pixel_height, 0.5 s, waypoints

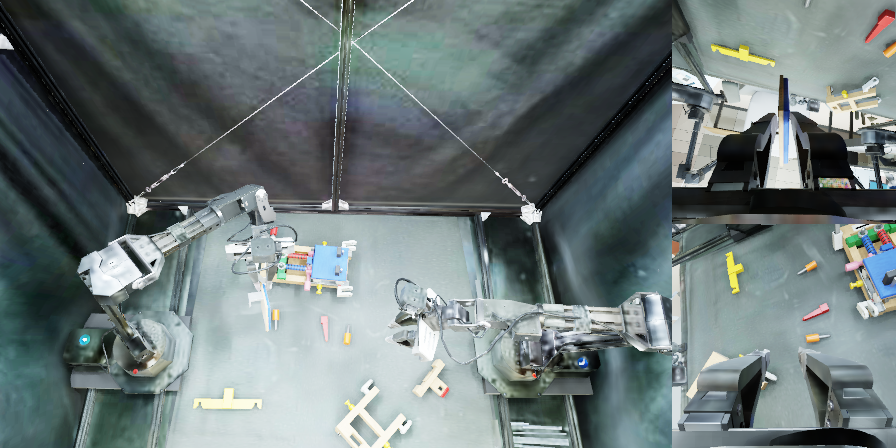R 152 1009 226, -72 69 0, 26 27 93, 25. L -138 1019 334, 5 66 -75, 97 16 20, 11. Camera 1236, 3 90 44, 100 -3 0

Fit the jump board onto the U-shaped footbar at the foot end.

R391332228500500500501 L267239170559532487489
